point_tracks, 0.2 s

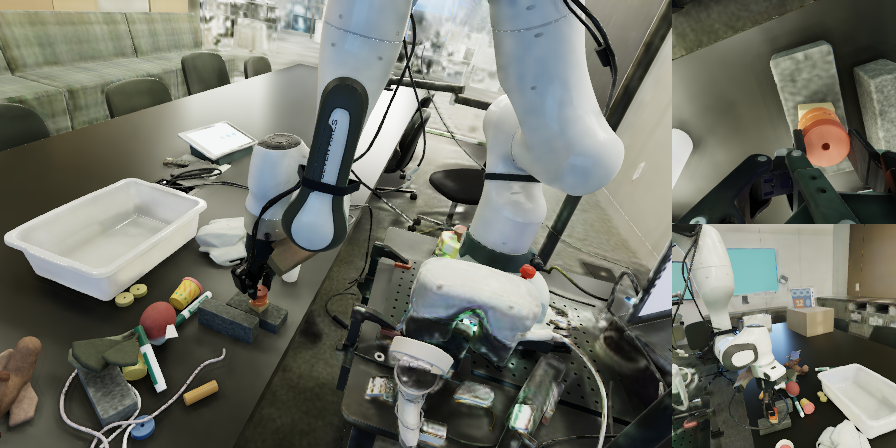R -163 139 807, -23 79 56, -62 33 -71, 34. Camera 644, 16 -84 -52
0: (266.4, 246.3, 0.740)
1: (268.8, 283.7, 0.826)
2: (249.4, 295.0, 0.788)

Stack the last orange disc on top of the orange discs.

0: (266.7, 245.4, 0.740)
1: (263.1, 286.2, 0.815)
2: (255.9, 290.4, 0.801)
